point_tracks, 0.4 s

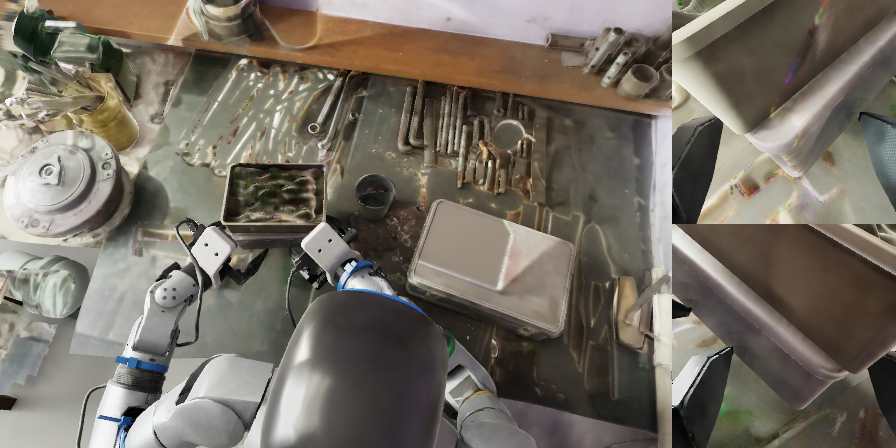R -43 19 735, -58 -51 64, 71 -70 9, 73. L -149 23 736, 55 -53 65, 74 66 -9, 73. Camera 740, 0 -44 -90
0: (353.9, 277.7, 0.659)
1: (290.2, 255.4, 0.731)
2: (330.0, 216.1, 0.739)
10: (192.1, 281.6, 0.658)
11: (267.1, 256.4, 0.732)
12: (226.7, 219.3, 0.740)

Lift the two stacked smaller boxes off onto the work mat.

0: (341.1, 287.8, 0.677)
1: (274.5, 268.6, 0.737)
2: (308.2, 228.1, 0.748)
10: (204.8, 290.4, 0.679)
11: (278.3, 264.8, 0.744)
12: (242.8, 227.6, 0.751)
